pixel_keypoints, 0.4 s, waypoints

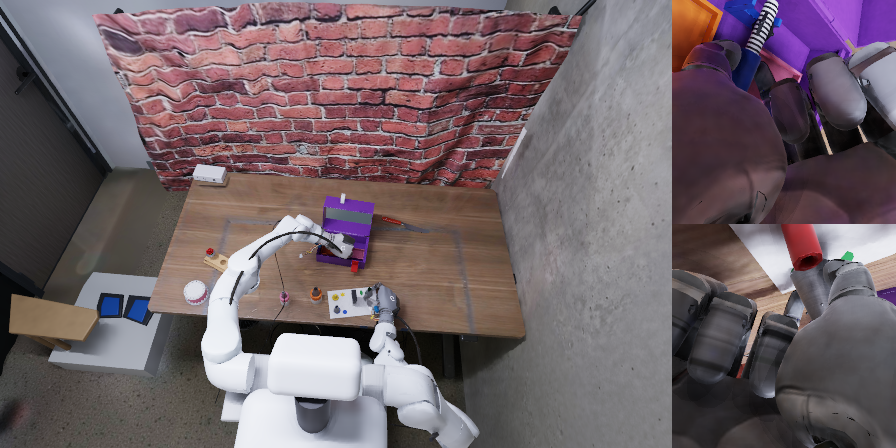R 133 275 1532, -40 11 91, -73 56 -39, 24, tips -58 -148 233, -57 -181 234, -28 -144 134, -8 -148 132, 10 -153 129. L 30 102 1621, 11 -15 98, 98 16 -8, 14, tips -63 154 216, -64 177 217, -32 146 134, -10 144 129, 6 152 117. Camera 1440, 2 -56 -83

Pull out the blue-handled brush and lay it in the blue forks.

R548605500540594505526613496t493515503i494485502 L504546500513537500502535500t497495502i498504501
